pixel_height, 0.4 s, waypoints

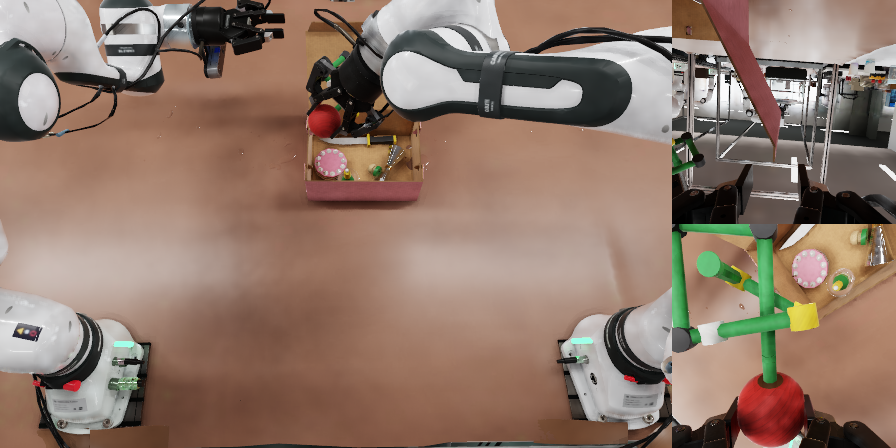R -30 695 470, -50 87 -3, 70 38 -60, 53. L -127 755 745, 100 0 0, 0 6 100, 42. Camera 1020, -1 93 37, 100 1 0

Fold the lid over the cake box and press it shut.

R327129232486558473460 L287025268505502499499
